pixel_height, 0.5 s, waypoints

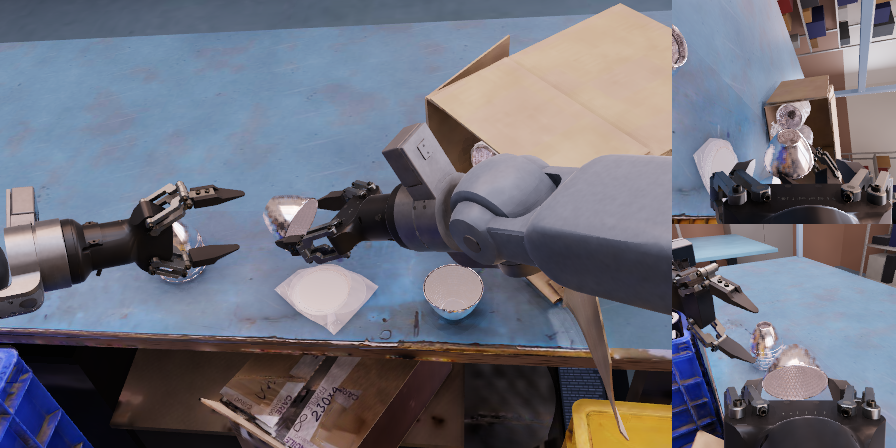R -124 597 583, -74 48 48, 56 3 83, 71. L -190 569 569, 88 27 39, 29 -96 1, 88. Camera 719, -10 72 69, 99 13 0

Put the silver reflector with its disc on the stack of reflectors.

R300219126502500500489 L238221150500500500501
